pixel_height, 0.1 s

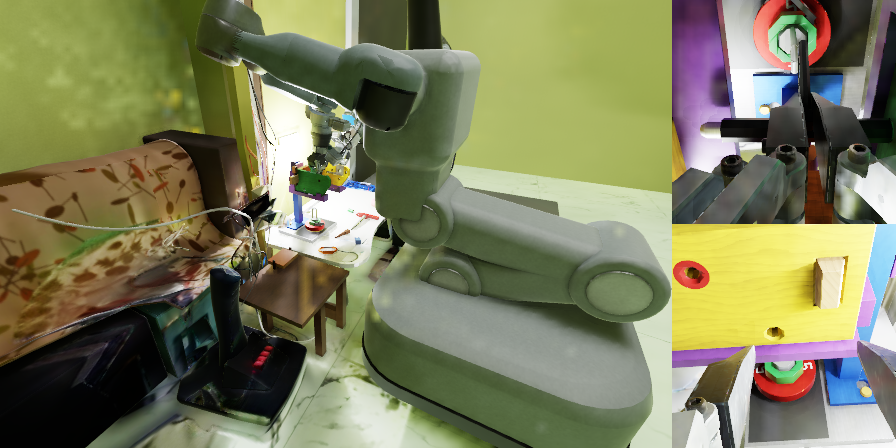R -38 372 1130, -48 50 -73, -84 -1 54, 51. L -70 389 1026, -13 99 7, -54 -1 -84, 6. Camera 567, 0 46 89, 100 1 0

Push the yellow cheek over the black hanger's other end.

R326172194500500500499 L316186178500500500494
